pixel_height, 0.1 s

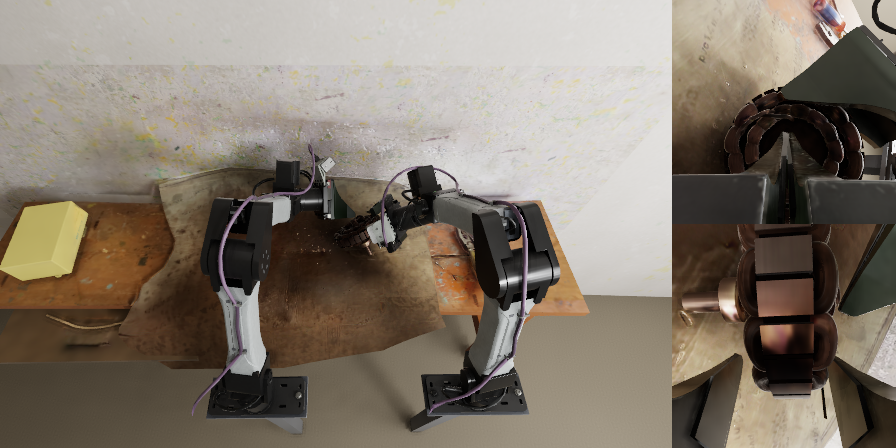R 88 775 533, -76 63 15, -41 -64 65, 69. L 22 744 549, 92 31 26, 40 -69 -60, 0. Camera 834, -2 82 57, 100 2 0

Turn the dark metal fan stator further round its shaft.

R369225056502492504497 L350213089496499501500
